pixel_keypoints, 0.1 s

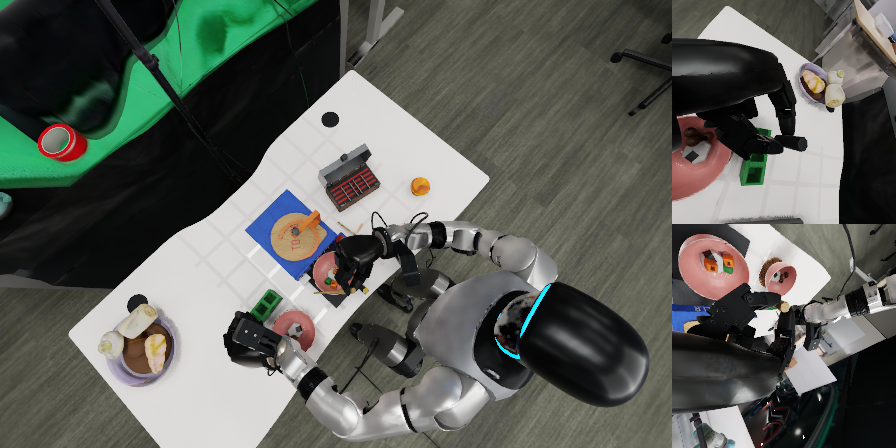R 29 147 712, -27 90 35, -75 3 -66, 11, tips -8 78 126, 2 99 123, -44 51 62. L -225 227 775, -29 -69 66, 94 -34 5, 14, tips -14 -77 124, -12 -99 123, -52 -48 59. Camera 950, 0 -24 -97

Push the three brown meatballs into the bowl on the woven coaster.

R530523505517592499510594510i500500500 L413711498411636497404640498t500500500i500500500
